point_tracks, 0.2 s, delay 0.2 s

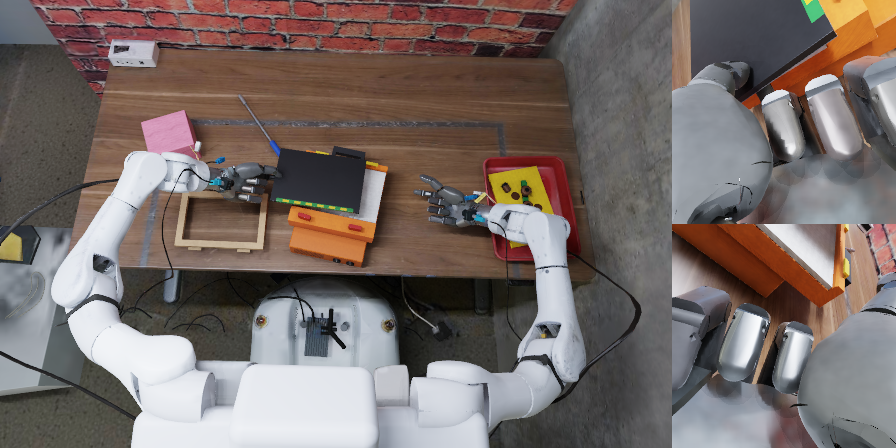R 221 -92 1275, -92 -38 12, 1 -31 -95, 92, tips -33 -105 249, -33 -214 250, -3 -137 150, 18 -140 143, 34 -152 127. L -143 -128 1250, 99 0 12, -11 37 92, 5, tips -39 159 232, -40 170 232, -19 146 142, 0 150 132, 19 159 122. Camera 1306, 1 -32 -95
0: (461.2, 206.4, 1.260)
1: (415.3, 197.1, 1.328)
2: (422.4, 181.1, 1.222)
3: (-0.033, -0.105, 0.249)
4: (-0.033, -0.214, 0.250)
5: (-0.003, -0.137, 0.150)
6: (0.018, -0.140, 0.143)
7: (0.034, -0.152, 0.127)
10: (234.7, 174.9, 1.236)
11: (281.3, 177.4, 1.262)
12: (281.3, 173.0, 1.239)
13: (-0.039, 0.159, 0.232)
14: (-0.040, 0.170, 0.232)
15: (-0.019, 0.146, 0.142)
16: (0.000, 0.150, 0.132)
17: (0.019, 0.159, 0.122)

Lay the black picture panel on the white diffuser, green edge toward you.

0: (461.2, 206.3, 1.260)
1: (415.2, 197.2, 1.329)
2: (422.5, 180.9, 1.221)
3: (-0.033, -0.106, 0.249)
10: (241.1, 174.8, 1.241)
11: (287.4, 178.2, 1.264)
12: (287.5, 174.8, 1.245)
